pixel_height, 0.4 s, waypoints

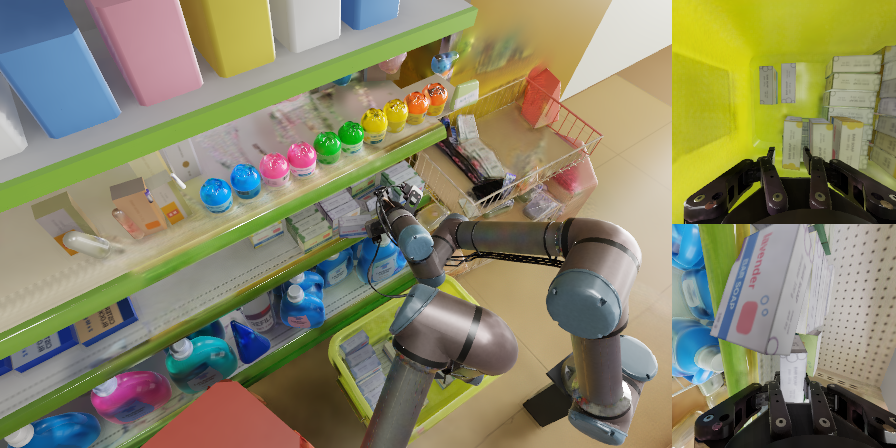R 135 991 809, -20 48 86, -30 -86 41, 34. L 295 1411 545, 7 98 17, -83 15 -53, 46. Camera 1584, 0 81 58, 100 0 0

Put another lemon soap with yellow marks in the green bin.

R406219623497504500466 L415316335532483466500
